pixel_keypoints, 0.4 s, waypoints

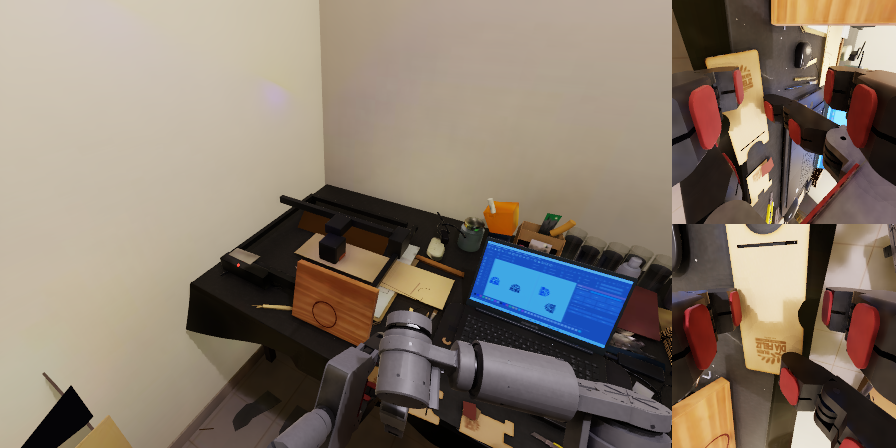R 163 435 789, 13 65 75, -38 73 -57, 106. L 108 345 780, 45 8 89, 29 -95 -6, 106. Base. Camera 802, -1 -83 -56

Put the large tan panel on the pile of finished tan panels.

R568740502573721502560801502 L525739503552677502536748502 B500500500
